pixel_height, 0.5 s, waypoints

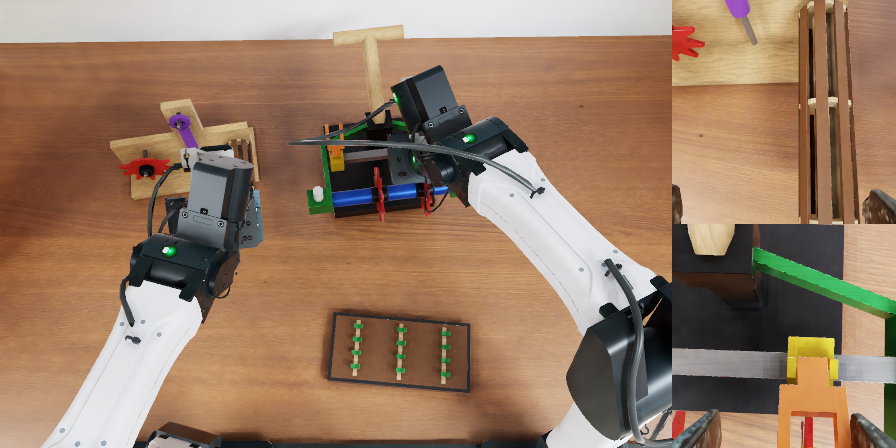R 102 719 397, -9 86 50, 99 1 14, 48. L -177 700 308, -19 76 63, 98 12 15, 69. Camera 881, -2 93 37, 100 2 0

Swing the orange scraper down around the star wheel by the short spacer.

R423144183506503500470 L217207181500499499501
